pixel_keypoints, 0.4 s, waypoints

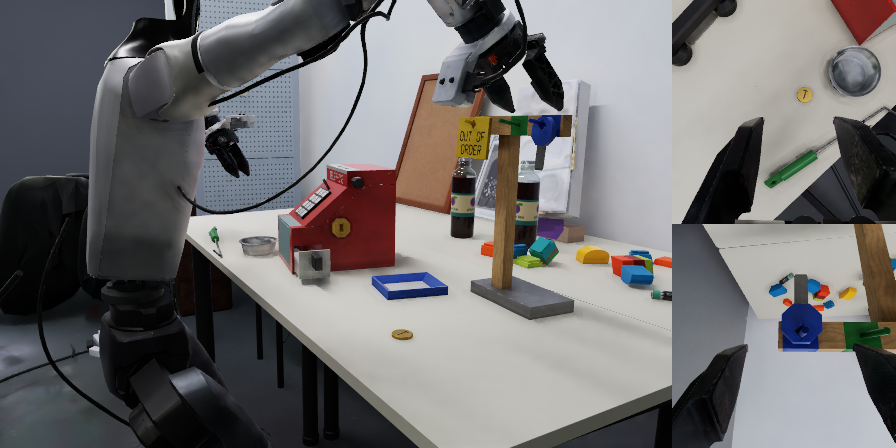R 231 -142 628, 63 68 38, -37 -17 91, 74. L -206 -113 1153, 55 84 -2, -27 16 -95, 48. Camera 259, -1 -98 -19

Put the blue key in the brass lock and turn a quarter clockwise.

R642203506717325527678328485 L376354500398424497413421503
